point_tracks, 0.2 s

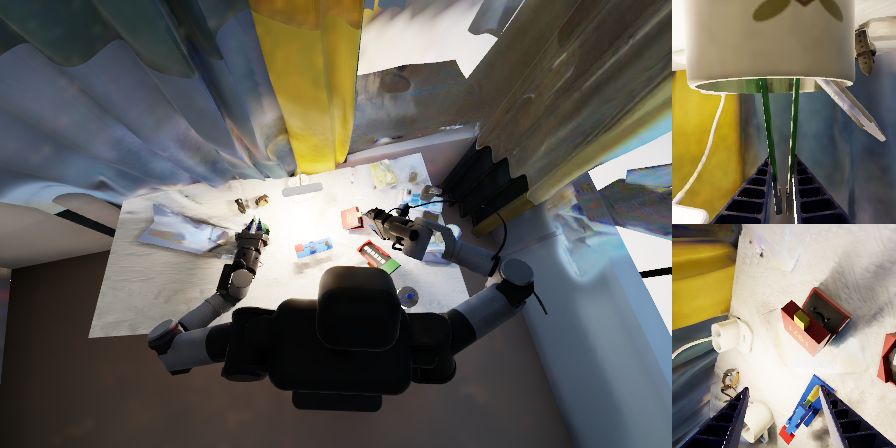R 119 -16 1164, -41 -25 88, 47 77 44, 59. L -310 -15 1210, 5 -77 63, -100 -6 0, 18. Camera 1297, 1 -30 -95
0: (384.9, 228.3, 1.059)
1: (363.0, 211.6, 1.147)
2: (371.9, 227.9, 1.181)
10: (249.9, 245.2, 1.134)
11: (251.9, 219.9, 1.210)
12: (261.6, 220.5, 1.210)

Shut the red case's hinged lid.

0: (385.9, 228.5, 1.054)
1: (363.7, 211.8, 1.142)
2: (372.7, 228.2, 1.177)
10: (249.9, 245.2, 1.134)
11: (254.2, 220.0, 1.210)
12: (259.3, 220.3, 1.210)
